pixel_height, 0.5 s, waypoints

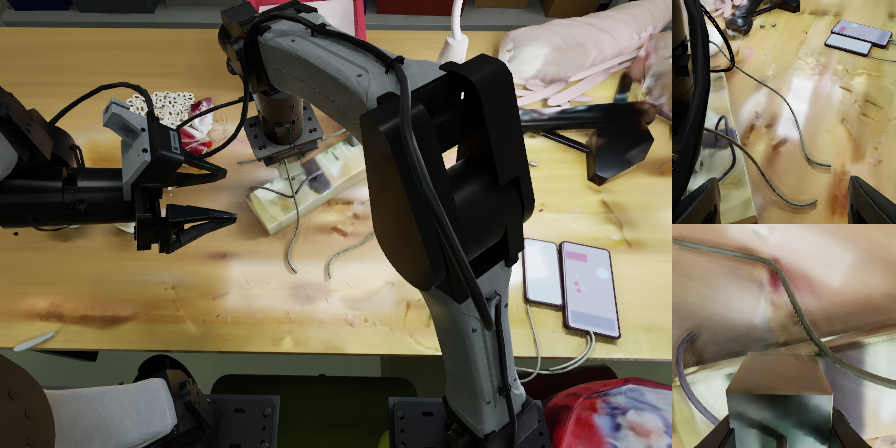R -83 470 373, -8 98 18, 91 0 41, 36. L -139 355 228, 86 43 29, 32 0 -95, 64. Camera 559, 0 88 47, 100 0 0

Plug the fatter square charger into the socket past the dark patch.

R287160082499500500464 L219195204500500500501
